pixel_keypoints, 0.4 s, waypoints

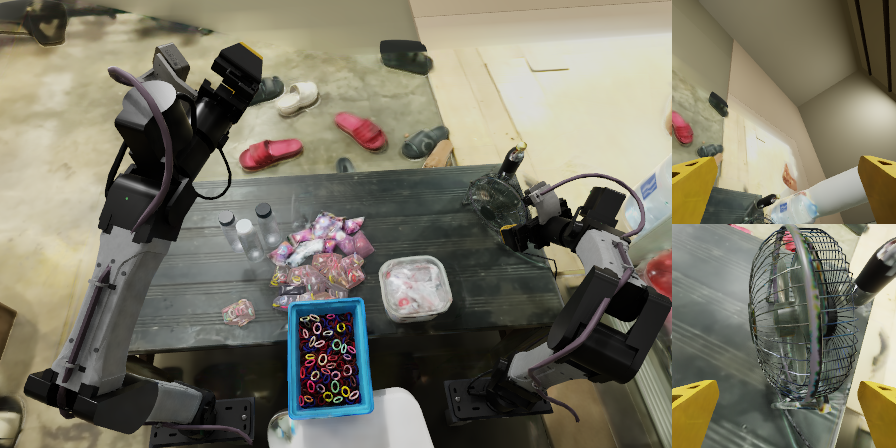R 436 -9 942, -28 -23 93, 87 -48 14, 93. L -144 -219 600, 32 -81 49, 51 -28 -81, 93. Camera 935, -2 -52 -85

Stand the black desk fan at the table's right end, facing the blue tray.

R745526448678521453721480451 L364364500417242497392311503
